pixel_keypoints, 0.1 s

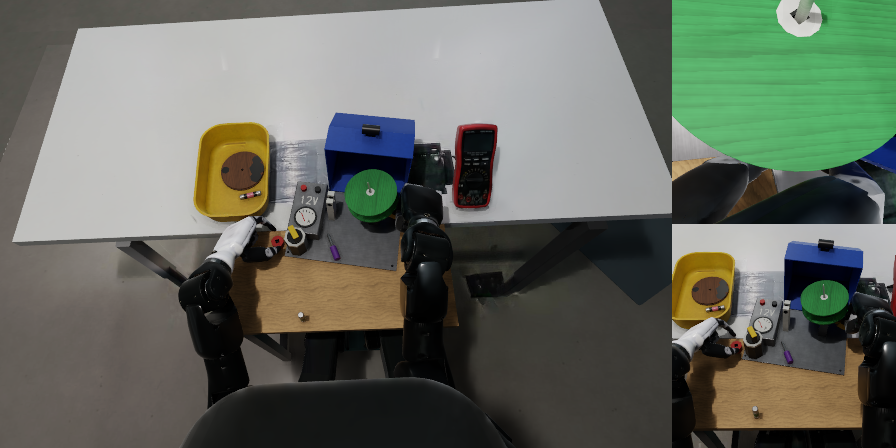R 132 -28 878, -25 16 96, 21 -96 21, 0, tips -6 98 165, -6 127 173, -16 96 119, -34 97 119, -51 98 109. L -130 32 894, 65 13 75, -27 -88 39, 36, tips -14 90 170, -15 150 177, 1 103 122, 22 107 121, 38 109 117. Camera 853, -5 -40 -91

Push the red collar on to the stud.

R587463505561489504562476504t500500500i500499500 L396516508438506509445544506t500501500i500499500
